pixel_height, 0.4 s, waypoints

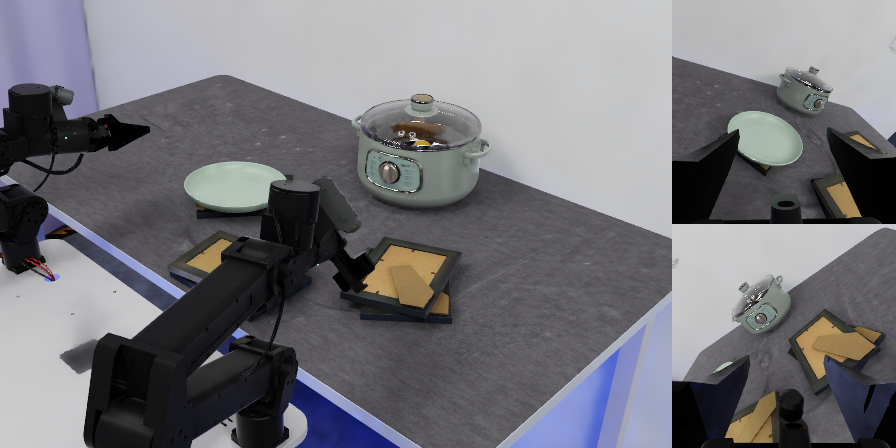R 20 592 995, 45 29 84, 60 60 -53, 74. L -350 582 1312, 85 13 51, 51 -38 -77, 88. Camera 772, 0 50 86, 100 -1 0

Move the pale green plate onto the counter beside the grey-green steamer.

R320217151479489526474
